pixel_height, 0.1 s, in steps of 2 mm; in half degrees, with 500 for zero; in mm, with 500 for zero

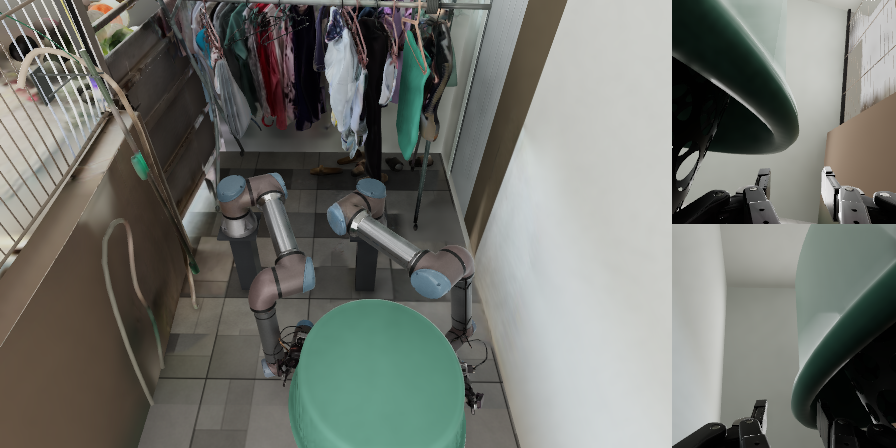R 412 1392 555, -20 -62 -76, -98 16 13, 44. L -149 1399 641, -8 -37 -93, -98 -16 15, 44. Camera 1696, 0 71 71, 100 0 0

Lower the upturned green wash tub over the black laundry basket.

R465408149500500500499 L291383149500501499499
